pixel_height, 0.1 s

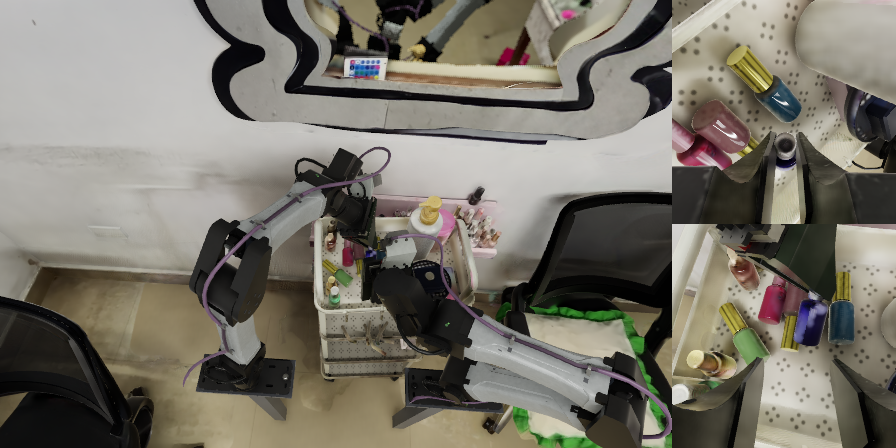R 100 753 354, -25 42 87, 97 10 24, 50. L 100 779 440, 65 76 6, 72 -58 -40, 15. Camera 1016, 2 85 53, 100 -2 0

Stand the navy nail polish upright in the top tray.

R377269262502506503501 L376236251524521484485
